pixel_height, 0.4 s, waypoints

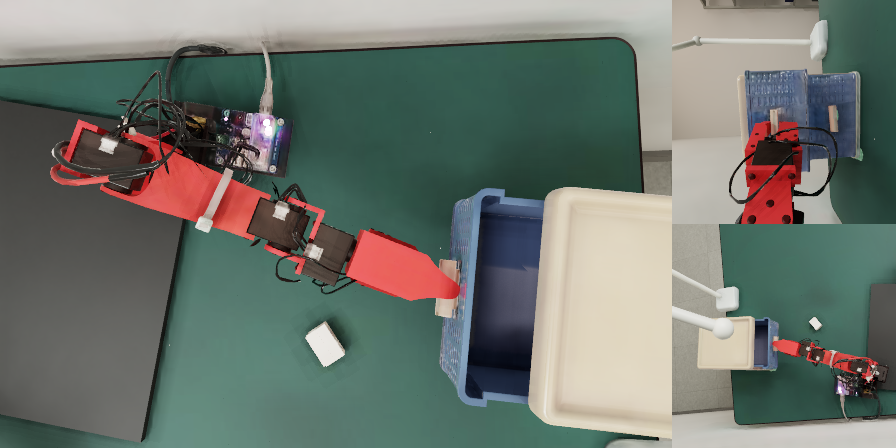R 49 320 -24, 93 7 -36, -6 100 5, 8. Camera 432, -5 100 4, 100 5 0

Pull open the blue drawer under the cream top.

R372275110501505500492
